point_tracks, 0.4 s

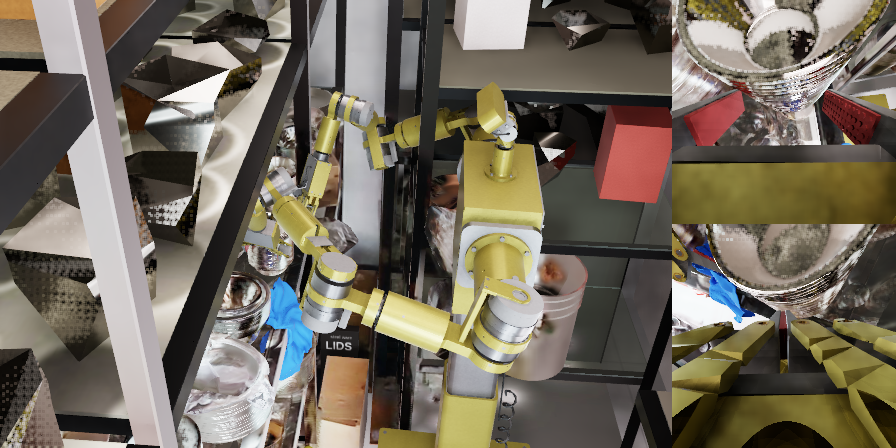R -98 18 2010, -28 94 20, -30 -29 91, 0. L -187 74 1964, -2 36 93, 97 25 -8, 82. Camera 1263, 0 -83 -56
0: (311.6, 187.9, 1.985)
1: (300.0, 231.9, 2.000)
2: (298.1, 229.6, 2.019)
10: (260.1, 236.5, 1.852)
11: (282.5, 257.6, 1.960)
12: (244.8, 247.7, 1.968)

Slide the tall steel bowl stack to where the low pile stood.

0: (314.0, 184.4, 1.994)
1: (301.3, 227.2, 2.019)
2: (299.6, 224.5, 2.036)
10: (263.4, 233.6, 1.870)
11: (285.3, 252.5, 1.981)
12: (247.4, 242.7, 1.987)
